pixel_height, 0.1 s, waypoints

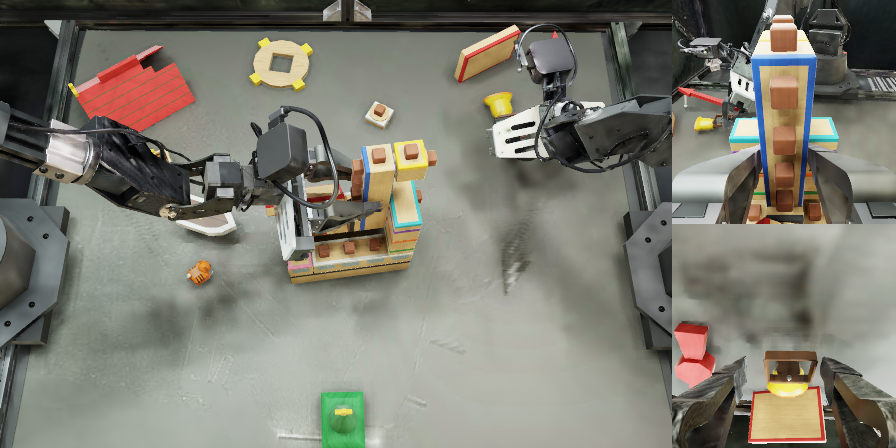R 260 810 479, -12 83 55, -97 1 -23, 53. L 38 677 323, 96 25 13, 13 1 -99, 31. Camera 839, 0 92 38, 100 0 0

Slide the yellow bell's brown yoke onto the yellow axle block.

R515129029501500501501 L370191162500500500469
